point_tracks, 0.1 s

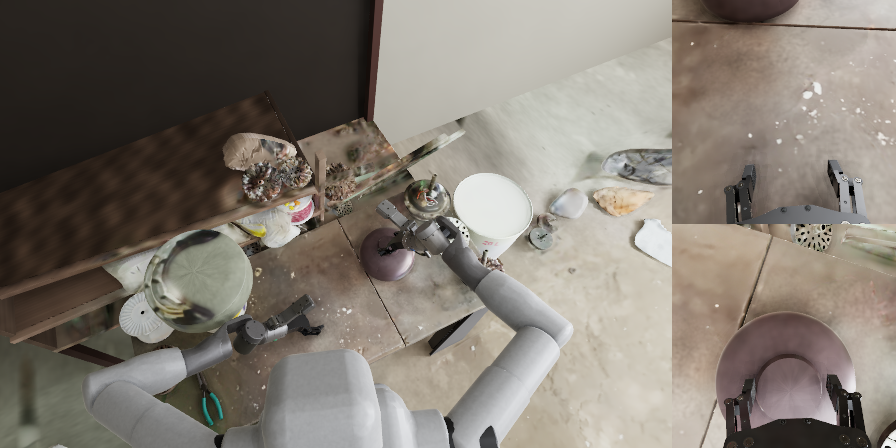R 168 59 1232, -31 9 95, 70 -65 29, 72. L -69 289 1202, 63 -2 78, 54 73 -42, 72. Camera 1210, -2 -49 -87
0: (406.9, 240.7, 1.118)
1: (379.0, 252.2, 1.218)
2: (398.2, 233.2, 1.245)
10: (285.8, 325.6, 1.109)
11: (321.7, 329.3, 1.183)
12: (306.3, 304.7, 1.222)

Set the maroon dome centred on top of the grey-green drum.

0: (407.6, 240.5, 1.118)
1: (379.8, 251.8, 1.219)
2: (399.1, 232.8, 1.245)
10: (285.8, 325.5, 1.109)
11: (321.7, 329.2, 1.183)
12: (306.3, 304.7, 1.221)
